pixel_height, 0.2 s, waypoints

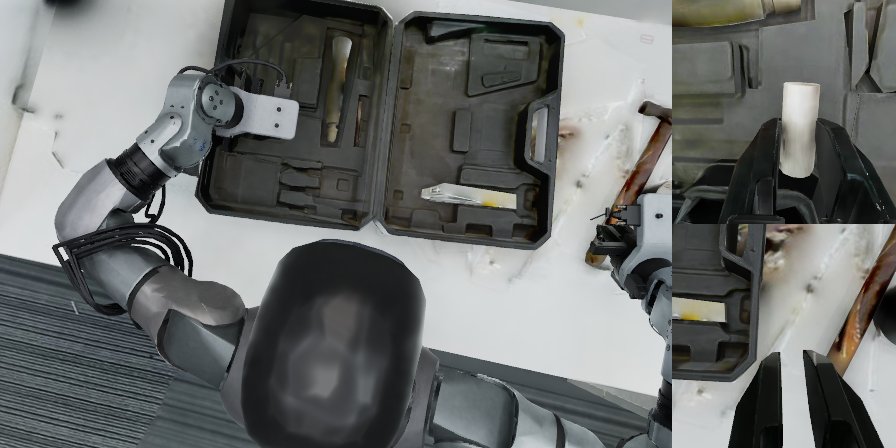R 350 648 57, 2 83 56, 100 1 -5, 11. L -105 723 220, 38 92 8, -17 15 -97, 19. Camera 797, -1 99 10, 100 1 0

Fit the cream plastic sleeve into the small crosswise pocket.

R608231148501500500499 L268124064486492511481
